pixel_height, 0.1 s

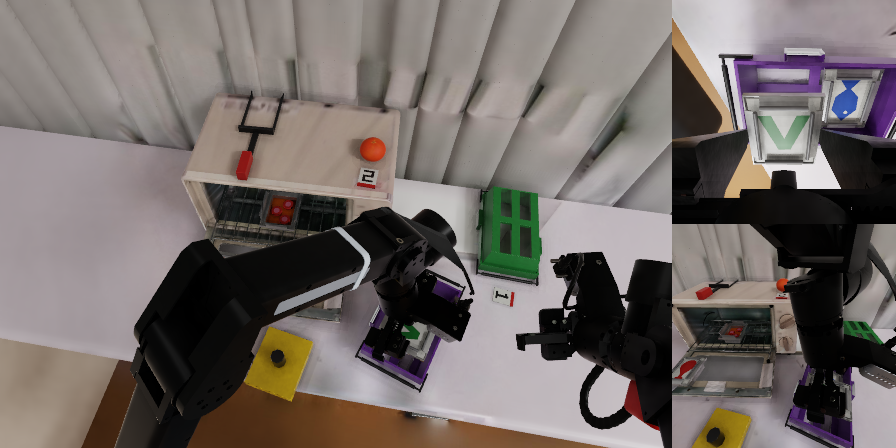R 295 578 206, -2 87 50, -100 0 -6, 30. L 109 687 239, 23 97 -13, 46 1 89, 66. Camera 793, 0 84 53, 100 0 0

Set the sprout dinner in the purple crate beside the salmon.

R557325215500500500501 L407330103499502499497
